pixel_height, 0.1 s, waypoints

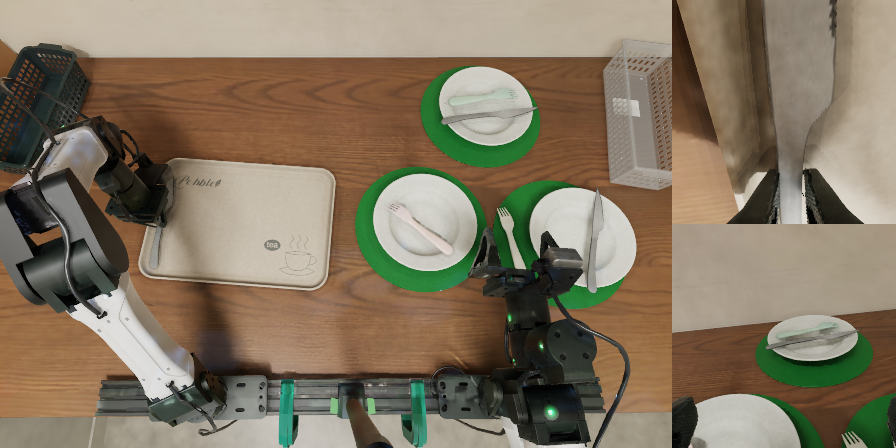R 286 584 180, 4 6 100, 99 9 -4, 92. L -360 763 267, 10 98 -19, 99 -12 -8, 14. Camera 785, 1 95 33, 100 -1 0

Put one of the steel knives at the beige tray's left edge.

R517237202 L158221025501499500494
